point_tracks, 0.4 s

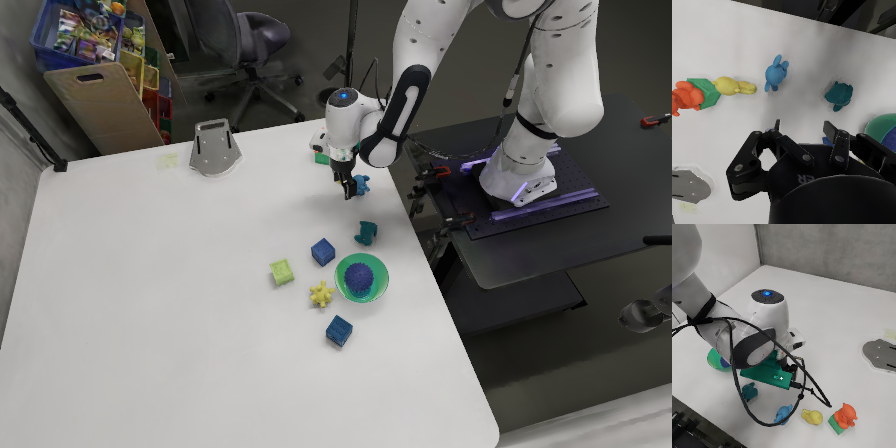R 21 -108 1150, 1 54 84, 40 77 -50, 78. Camera 1040, 0 -54 -84
0: (342.7, 162.3, 1.049)
1: (336.3, 177.7, 1.175)
2: (349.3, 200.5, 1.126)

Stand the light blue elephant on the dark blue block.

0: (355.8, 147.4, 1.068)
1: (352.5, 162.7, 1.196)
2: (355.5, 187.0, 1.144)
